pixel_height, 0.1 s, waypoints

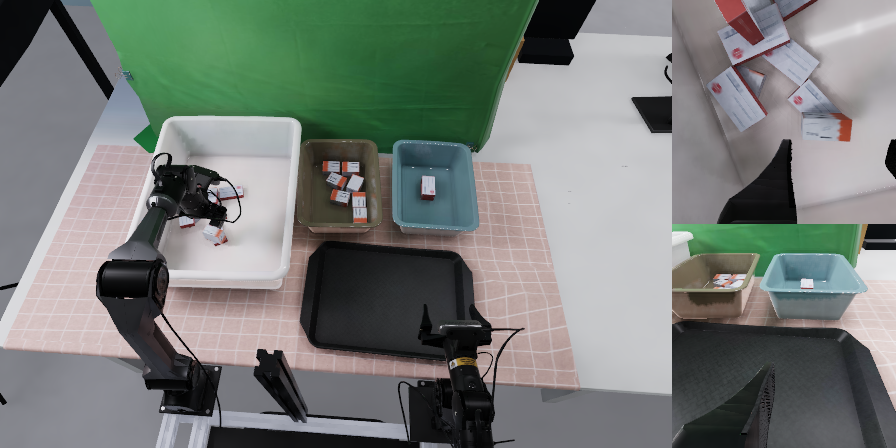R 260 890 298, 1 31 95, 100 -1 0, 100. L -327 903 548, 0 99 16, 94 6 -33, 73. Camera 1029, 1 86 51, 100 -1 0

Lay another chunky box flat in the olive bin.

R449311139 L208222105501500500501
